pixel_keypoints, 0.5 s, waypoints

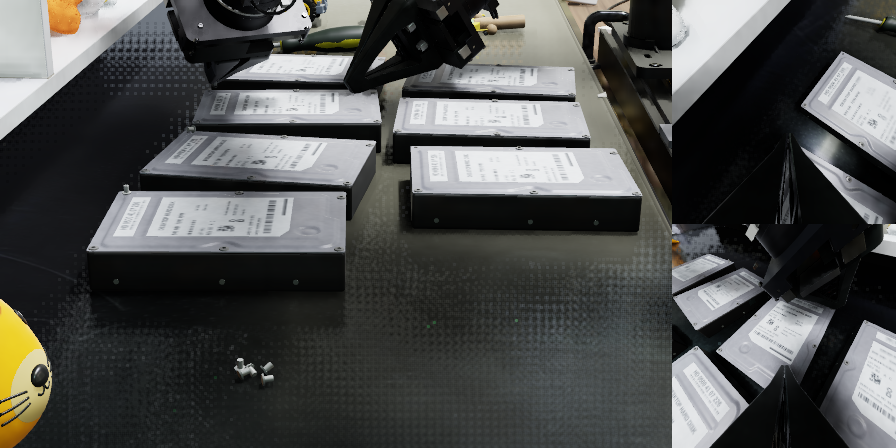R 19 -119 960, -71 68 -18, -50 -31 81, 0. L -100 -128 965, -31 47 83, 89 -17 42, 1. Camera 270, 0 -93 -36

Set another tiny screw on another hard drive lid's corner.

R626149503534296504522288503 L414138501386272499367275500
